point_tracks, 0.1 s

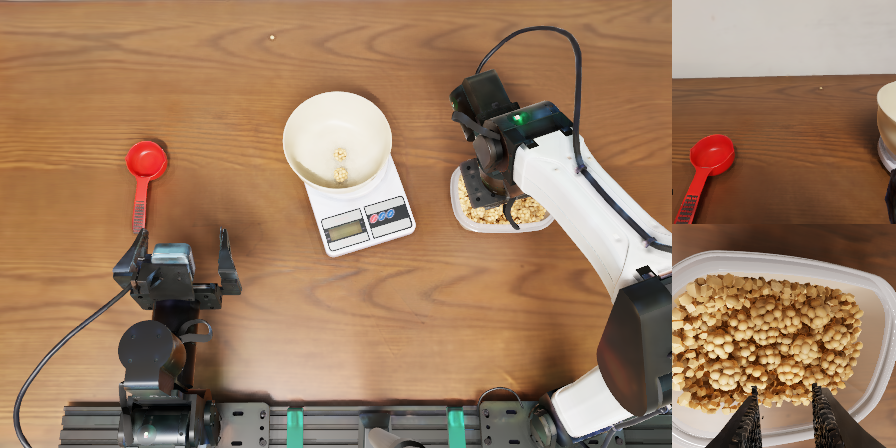R 245 -55 823, 28 13 95, 93 -28 -24, 26. L -202 19 745, -2 -90 44, 100 -1 3, 97. Camera 883, -1 -31 -95
0: (502.8, 168.6, 0.709)
1: (487.2, 191.4, 0.828)
2: (518.8, 182.0, 0.817)
10: (174.8, 326.9, 0.692)
11: (228.7, 238.1, 0.747)
12: (139.8, 238.9, 0.743)

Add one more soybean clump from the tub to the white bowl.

0: (509.9, 173.2, 0.714)
1: (494.2, 194.1, 0.834)
2: (526.0, 184.7, 0.822)
10: (174.8, 326.9, 0.692)
11: (228.7, 238.1, 0.746)
12: (139.8, 238.9, 0.743)
